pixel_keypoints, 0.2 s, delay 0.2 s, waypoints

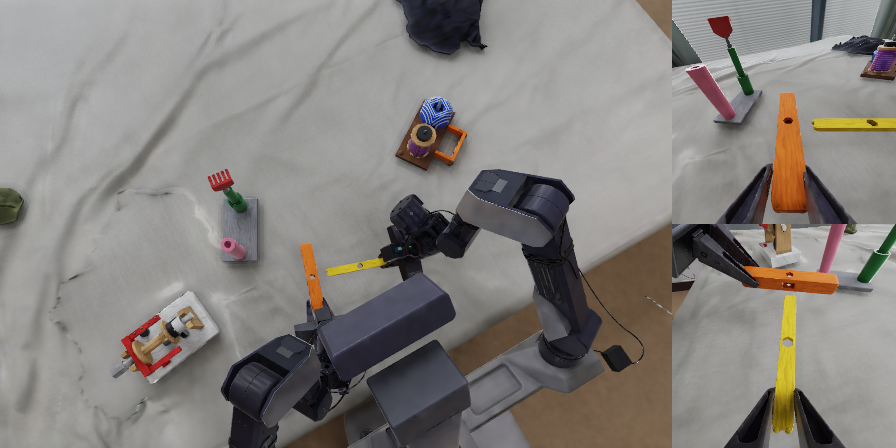R 110 84 1008, -50 33 80, -27 -94 22, 17. L -40 174 968, -22 -56 80, 97 -18 14, 26. Camera 1070, 0 -21 -98

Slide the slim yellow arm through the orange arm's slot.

R582531495548560496547548492 L493682500486617499477620502
